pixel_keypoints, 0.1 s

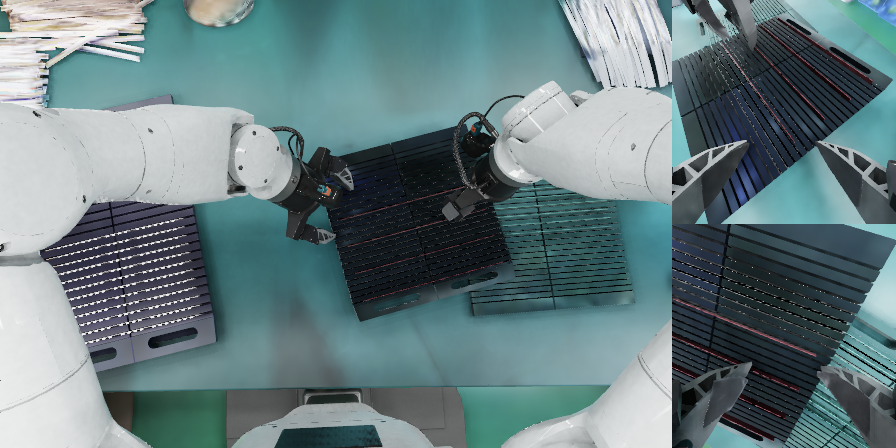R 232 -36 828, -13 29 95, 82 -51 27, 79. L 5 -23 825, 54 28 80, -34 93 -9, 79. Camera 859, 0 -20 -98

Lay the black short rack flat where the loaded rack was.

R651431497598492495640450498 L453435498487512497508432495
